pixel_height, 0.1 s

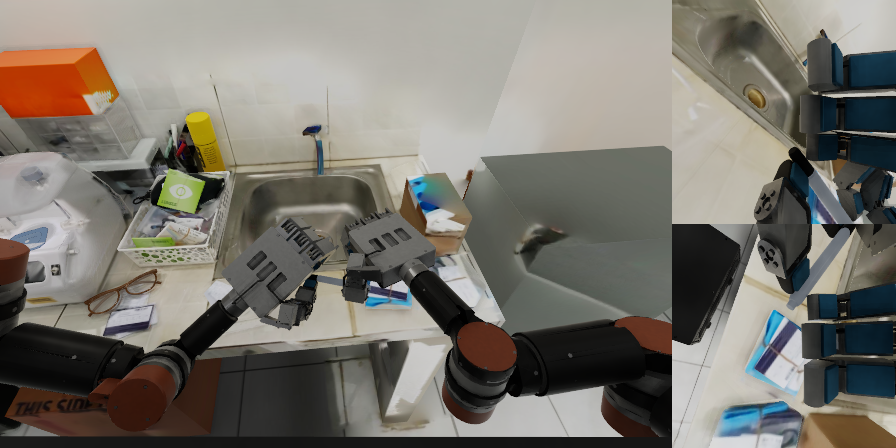R 43 534 359, 2 100 -7, -16 -7 -99, 0, tips -99 -72 131, -85 -90 120, -50 -86 89, -25 -101 83. L -45 528 380, 12 80 59, 27 -60 76, 0, tips -99 74 130, -84 90 117, -48 87 88, -24 101 77. Base. Head 0 46. Camera 605, 0 72 70, 100 0 0

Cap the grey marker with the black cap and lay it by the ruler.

R359283071500500500500t499500500i500500500m500500500r500500500 L315272077500500500500t500500500i500500500m500500501 B500500500
